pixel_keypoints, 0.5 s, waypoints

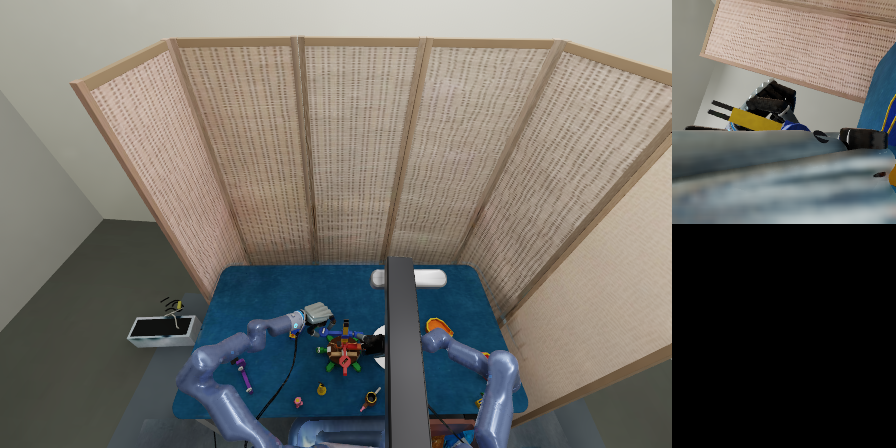R 87 431 1122, -86 -51 6, -17 40 90, 40, tips -35 80 131, -33 141 133, -28 83 92, -42 84 79, -72 97 93. L -52 413 1111, 18 92 35, 79 -35 51, 38, tips 17 79 124, 15 138 128, 15 85 84, 29 85 71, 58 99 87. Camera 1302, 0 -70 -72

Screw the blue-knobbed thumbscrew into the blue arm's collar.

R548689519526669496521661510t500501500i500500500 L480622500489658491484663509t500500500i500500500l500500500
